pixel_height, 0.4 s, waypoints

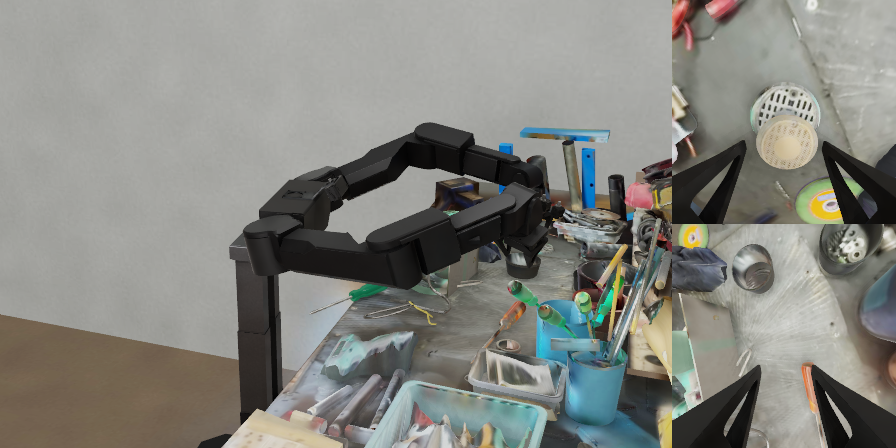R 406 680 1647, 13 91 39, 72 18 -67, 57. L 526 784 2019, 11 99 -12, -76 0 -65, 87. Base. Camera 800, 0 34 94, 100 0 0

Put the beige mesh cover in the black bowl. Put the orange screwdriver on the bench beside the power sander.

R518274103487484489491 L530242009500500500501 B500500501
